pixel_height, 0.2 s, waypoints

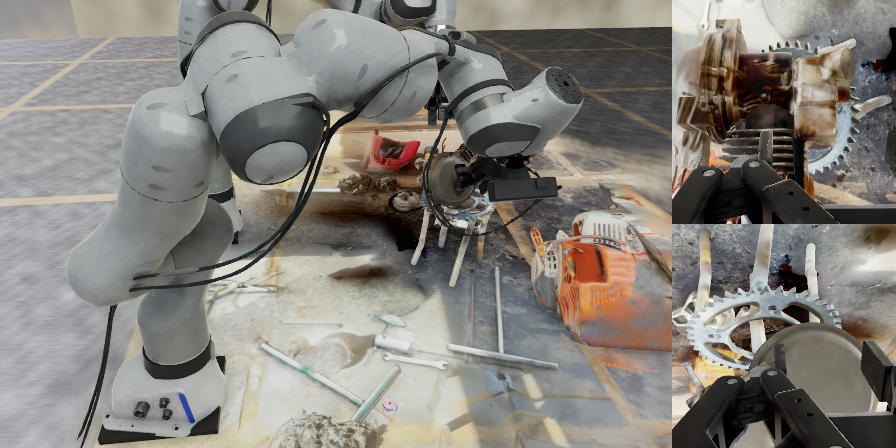R 284 471 913, -16 80 57, -98 -4 -21, 51. L 249 405 1152, -1 88 -48, -11 48 87, 70. Camera 770, 0 52 85, 100 0 0

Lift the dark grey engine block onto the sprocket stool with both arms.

done
